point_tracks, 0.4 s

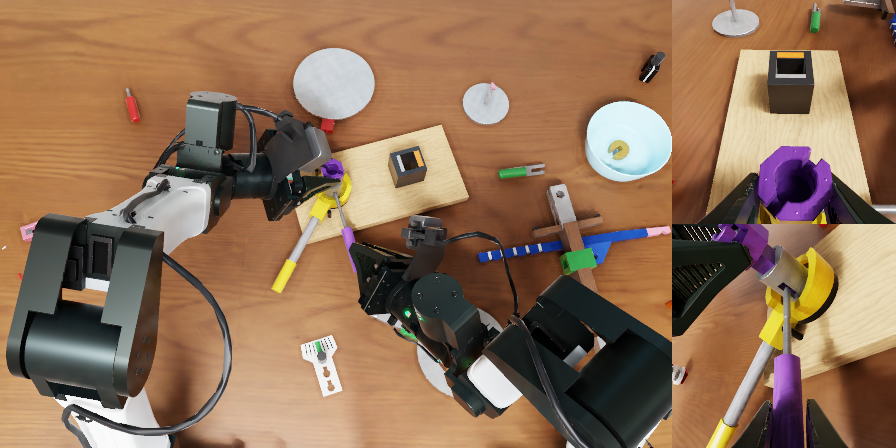R 33 38 883, -58 -55 59, 69 5 72, 14. L -11 -67 885, 85 -7 53, 28 90 -33, 29. Camera 898, 0 -33 -94
0: (420.5, 309.3, 0.812)
1: (352.3, 252.3, 0.871)
2: (369.1, 252.7, 0.895)
10: (244.8, 176.7, 0.821)
11: (332.7, 189.9, 0.877)
12: (322.6, 157.9, 0.893)

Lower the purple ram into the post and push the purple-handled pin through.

0: (419.8, 306.7, 0.815)
1: (355.3, 250.4, 0.879)
2: (365.3, 250.6, 0.893)
10: (244.9, 176.6, 0.821)
11: (329.7, 180.4, 0.881)
12: (325.5, 167.2, 0.888)
